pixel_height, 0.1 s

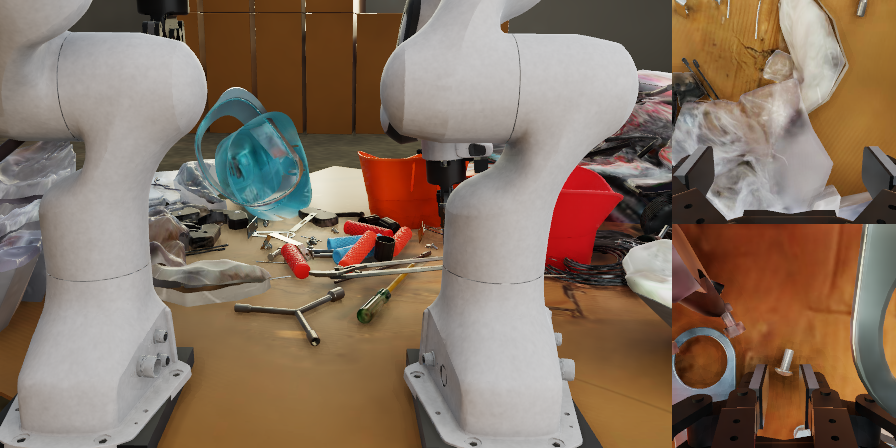R 223 384 1211, 9 100 -2, -19 0 -98, 20. L -257 86 1013, -1 100 2, -3 2 -100, 85. Camera 408, 0 29 96, 100 0 0

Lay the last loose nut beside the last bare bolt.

R449229037500499500506
